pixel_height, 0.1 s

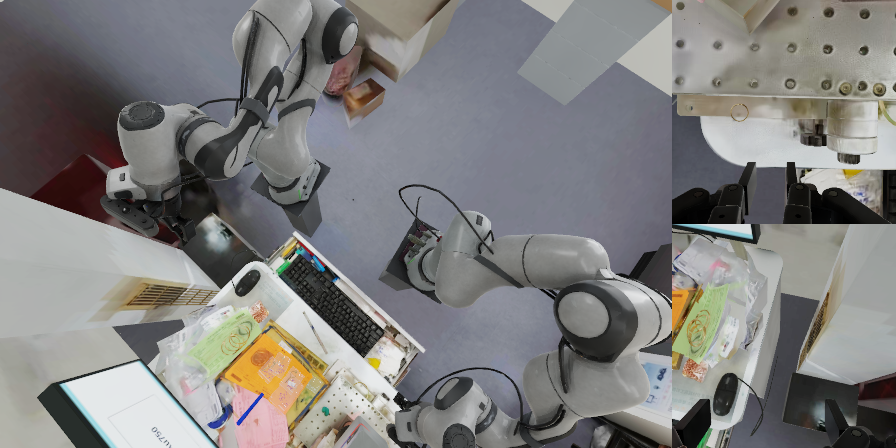R -419 773 167, -27 88 -40, -86 -4 50, 88. L 215 1095 -314, -13 99 -9, -75 -4 66, 27. Camera 1169, 0 97 24, 100 0 0

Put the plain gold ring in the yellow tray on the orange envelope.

L408420082493502500499
